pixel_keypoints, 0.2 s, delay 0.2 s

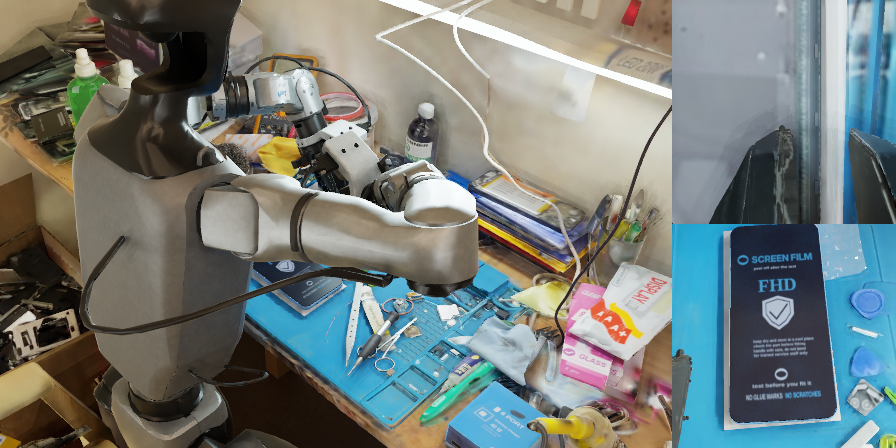R -3 -10 982, -51 15 85, 76 -39 52, 79. L 4 -51 1227, 38 88 29, -65 47 -59, 17. Camera 752, 0 -78 -63

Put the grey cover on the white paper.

R550464500465513499527466501 L473335492493449491510432493
